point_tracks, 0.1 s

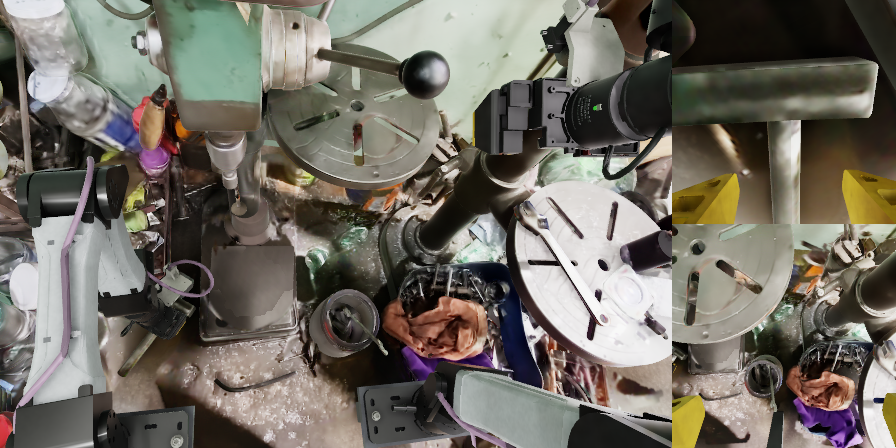R 211 -101 445, -20 -6 98, 98 -3 20, 94. L -388 207 903, -13 34 93, 86 50 -6, 54. Camera 1013, 19 -42 -89
0: (626.0, 108.1, 0.328)
1: (480.2, 131.7, 0.433)
2: (572.1, 133.3, 0.456)
10: (146.0, 309.0, 0.791)
11: (176.1, 325.2, 0.901)
12: (148.5, 308.3, 0.905)

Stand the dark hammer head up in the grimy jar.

10: (146.1, 309.5, 0.790)
11: (176.3, 326.1, 0.899)
12: (148.7, 309.1, 0.904)
